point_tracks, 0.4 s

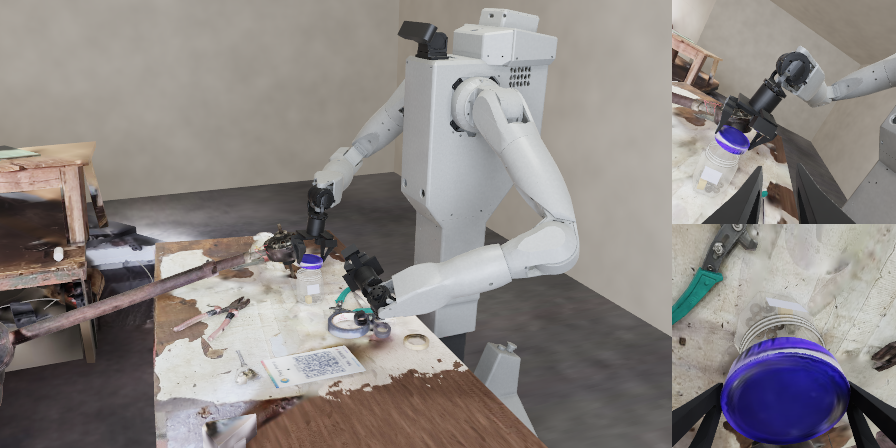R -79 113 2039, -15 94 29, -84 4 -54, 86. L 43 89 1776, -34 -51 79, 84 -54 2, 24. Camera 948, 0 -94 -34
0: (316.2, 223.8, 2.004)
1: (325.3, 258.4, 2.068)
2: (296.3, 260.6, 2.011)
10: (368.2, 281.4, 1.681)
11: (358.3, 252.1, 1.776)
12: (344.9, 260.6, 1.775)

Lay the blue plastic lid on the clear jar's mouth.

0: (315.9, 225.1, 2.004)
1: (324.2, 259.7, 2.066)
2: (297.0, 261.9, 2.013)
10: (368.1, 281.4, 1.681)
11: (358.4, 252.0, 1.776)
12: (344.6, 260.8, 1.775)
